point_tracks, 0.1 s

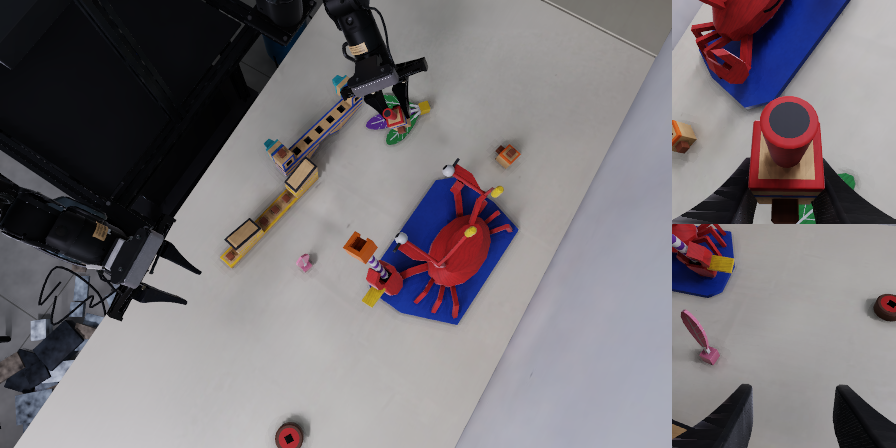R -233 92 741, 71 46 54, -41 89 -21, 42. L 115 -208 904, 44 73 52, -87 20 46, 31. Camera 964, 0 -21 -98
0: (109.4, 250.8, 0.676)
1: (193.9, 265.7, 0.748)
2: (174.6, 302.6, 0.734)
10: (371.2, 54.8, 0.842)
11: (384.6, 117.3, 0.916)
12: (409.7, 109.0, 0.893)

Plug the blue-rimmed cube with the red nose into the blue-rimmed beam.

0: (107.3, 250.3, 0.671)
1: (193.4, 265.2, 0.740)
2: (173.8, 303.1, 0.726)
10: (354.9, 49.5, 0.839)
11: (376.1, 109.5, 0.910)
12: (385.3, 107.5, 0.898)
